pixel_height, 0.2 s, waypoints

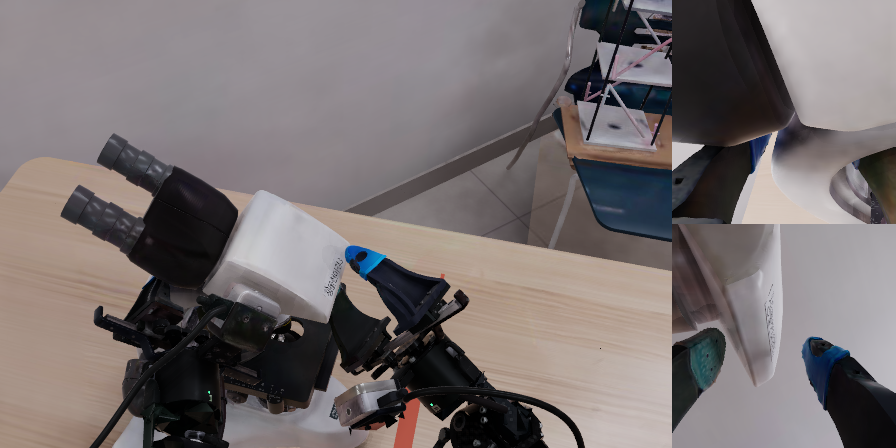R 2 508 383, -69 -47 56, 50 -86 -10, 42. L -141 538 398, -15 4 99, 70 71 7, 35. Camera 798, 0 76 65, 100 0 0

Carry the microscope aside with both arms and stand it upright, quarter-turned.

R343296264494498496506 L175281253494501495502
